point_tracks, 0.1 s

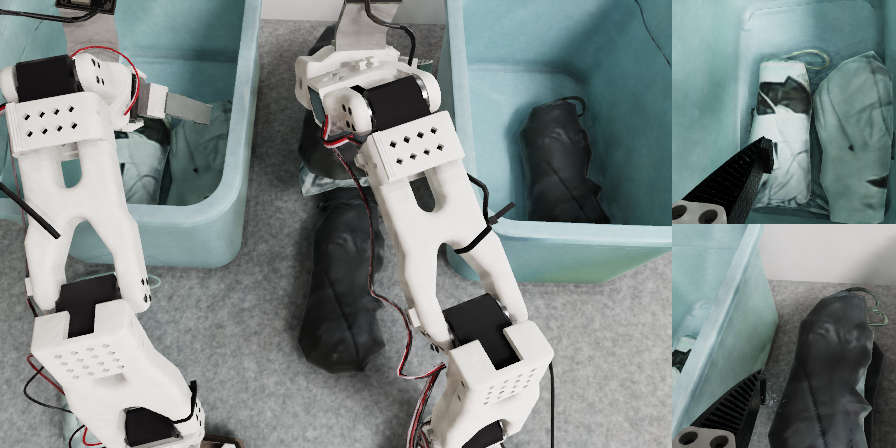R -2 -129 472, -28 -38 88, 96 -9 26, 90. L -183 -103 493, -13 -11 98, 99 8 14, 84. Camera 563, 1 -40 -92
0: (384.1, 94.6, 0.366)
1: (268.1, 70.0, 0.457)
2: (394.7, 67.6, 0.486)
10: (84.0, 89.0, 0.375)
11: (187.8, 112.2, 0.500)
12: (63.2, 98.7, 0.486)

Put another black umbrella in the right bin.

0: (384.0, 94.6, 0.366)
1: (267.7, 70.1, 0.458)
2: (395.0, 67.7, 0.487)
10: (84.5, 89.2, 0.376)
11: (187.8, 113.1, 0.502)
12: (64.0, 99.5, 0.487)
